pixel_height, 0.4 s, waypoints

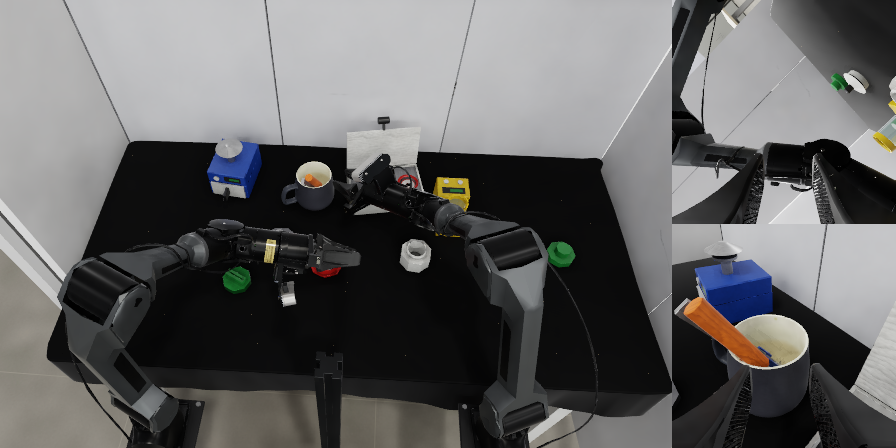R 19 841 718, -72 30 62, 65 -2 76, 35. L 25 772 476, 98 19 -4, -11 71 70, 30. Camera 961, 0 81 58, 100 0 0

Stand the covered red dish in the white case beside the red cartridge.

R345177127502499501501 L350258189500500500501
